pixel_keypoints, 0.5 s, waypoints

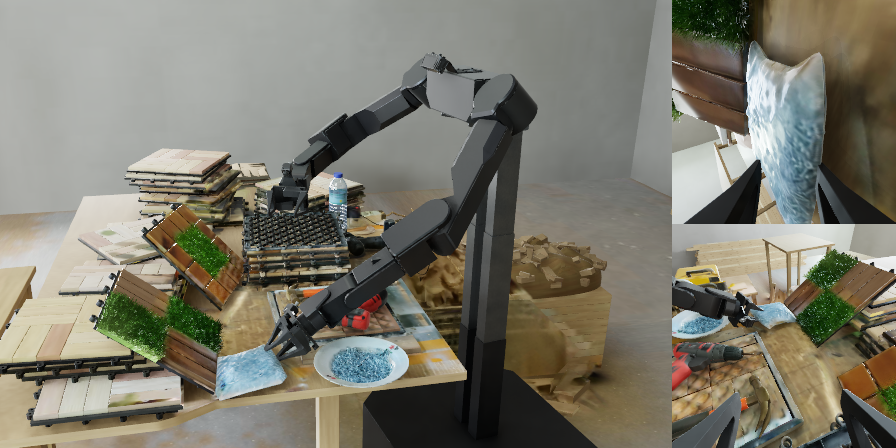R -150 -30 1969, -20 58 -79, -98 -7 20, 72. L -144 296 1627, -77 63 -10, 51 71 49, 37. Camera 878, 0 -94 -34

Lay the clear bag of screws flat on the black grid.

R457449500465486500430482500 L479642500441695495436686506
